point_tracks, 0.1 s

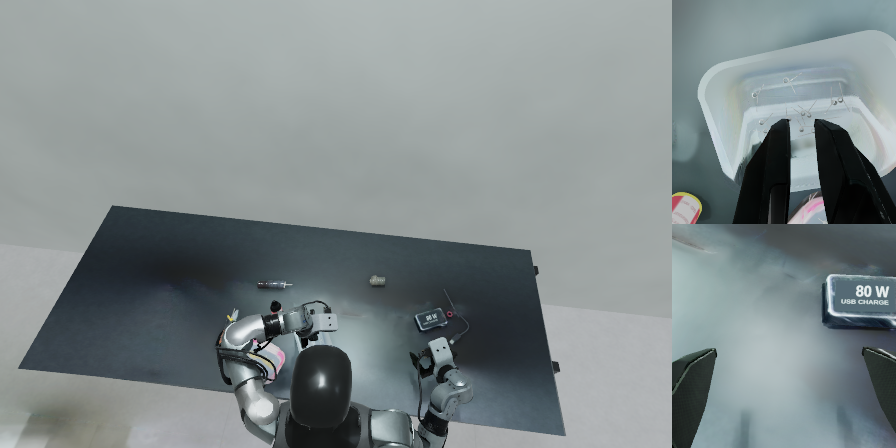R 262 369 1100, -29 -26 92, 94 -26 22, 82. L -65 343 1148, 22 55 81, 10 81 -58, 14. Camera 1217, 2 -57 -82
0: (448.8, 375.9, 0.990)
1: (410.0, 355.7, 1.089)
2: (440.8, 344.2, 1.111)
10: (303.3, 323.2, 1.051)
11: (315.0, 341.8, 1.138)
12: (314.3, 330.9, 1.158)

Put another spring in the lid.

0: (448.8, 375.9, 0.990)
1: (410.0, 355.7, 1.089)
2: (440.9, 344.2, 1.111)
10: (308.4, 320.8, 1.053)
11: (319.6, 339.1, 1.141)
12: (318.8, 328.3, 1.160)
